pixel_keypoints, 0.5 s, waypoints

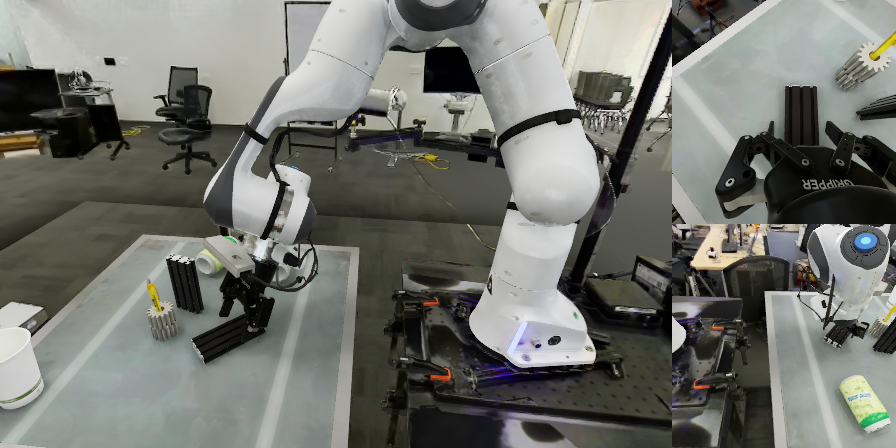R -210 214 757, -38 92 12, -65 -36 67, 88. Camera 573, 1 -88 -47

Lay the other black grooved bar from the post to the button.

R417583507408682511385641505
